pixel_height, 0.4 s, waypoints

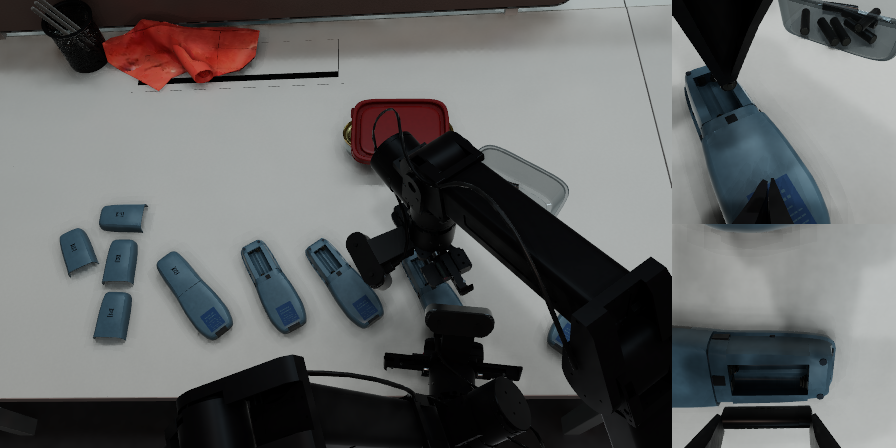R 68 825 345, 1 100 0, -41 1 91, 42. L 94 855 259, 10 44 89, 99 1 -12, 0. Camera 882, -7 90 44, 100 8 0

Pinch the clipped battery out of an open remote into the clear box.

R430257067501500500496 L451319046504497499500
